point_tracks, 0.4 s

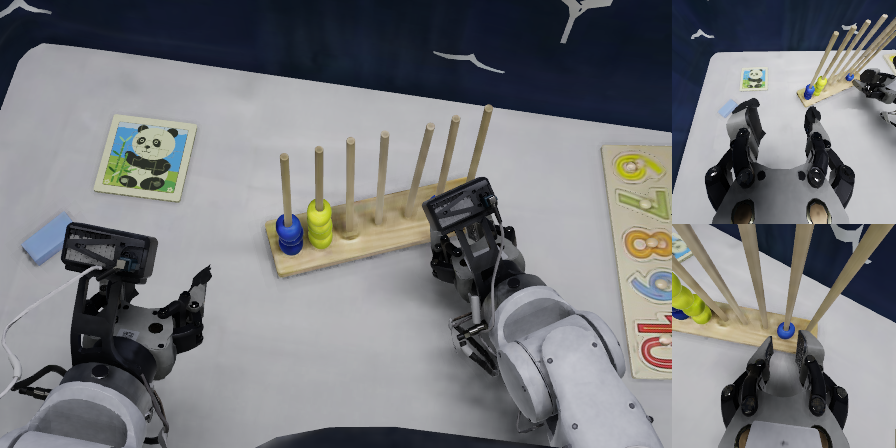R 131 -4 1031, -34 -57 75, 91 -41 10, 33. L -158 46 838, 16 -61 78, 98 17 -8, 58. Camera 988, 0 -40 -92
0: (499.4, 285.4, 0.941)
1: (429.0, 230.0, 1.028)
2: (469.9, 211.1, 1.033)
10: (122.0, 367.0, 0.745)
11: (207.3, 280.3, 0.835)
12: (126.5, 266.1, 0.841)

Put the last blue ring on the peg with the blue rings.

0: (492.4, 271.8, 0.953)
1: (424.1, 217.8, 1.040)
2: (463.4, 199.8, 1.046)
10: (121.9, 366.9, 0.745)
11: (207.3, 280.2, 0.835)
12: (126.7, 266.0, 0.841)
